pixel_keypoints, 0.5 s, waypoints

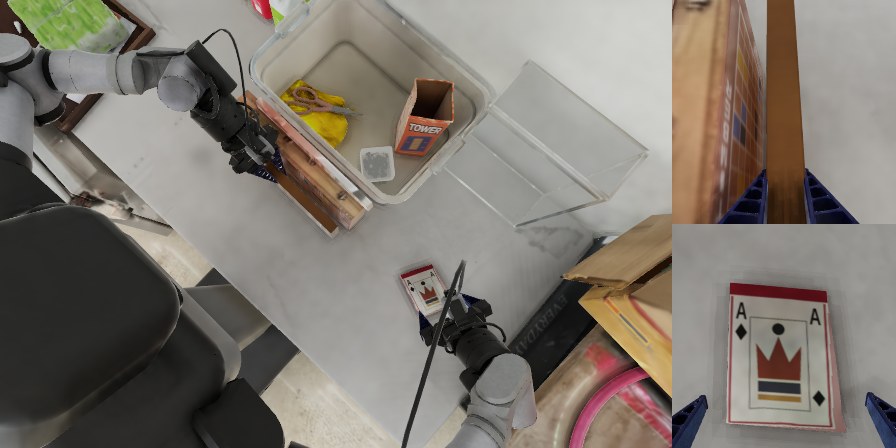R 254 196 928, -24 -38 89, 90 -43 5, 103. L -129 -108 868, 54 58 61, -70 71 -6, 24. Camera 1019, 0 -13 -99

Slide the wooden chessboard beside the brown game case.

R630667500580637500627602500 L406369499439430499446421498
